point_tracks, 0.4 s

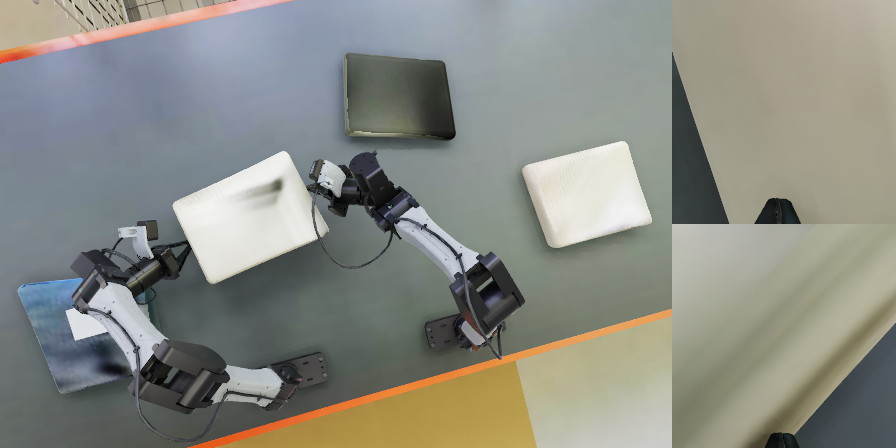R -56 -81 1032, -85 -10 51, 25 -94 23, 0. L -333 46 999, 54 -50 68, 77 -5 -64, 0. Camera 1106, 9 -1 -100
0: (357.6, 192.3, 0.971)
1: (310.8, 192.8, 1.030)
2: (313.1, 184.8, 1.035)
10: (142.6, 275.8, 0.917)
11: (189.7, 244.7, 0.992)
12: (184.8, 244.9, 1.005)

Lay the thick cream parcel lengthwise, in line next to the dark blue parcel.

0: (357.5, 227.4, 0.942)
1: (307.5, 230.0, 0.993)
2: (309.1, 221.4, 0.998)
10: (151.0, 288.5, 0.907)
11: (200.5, 258.0, 0.978)
12: (195.6, 257.1, 0.991)
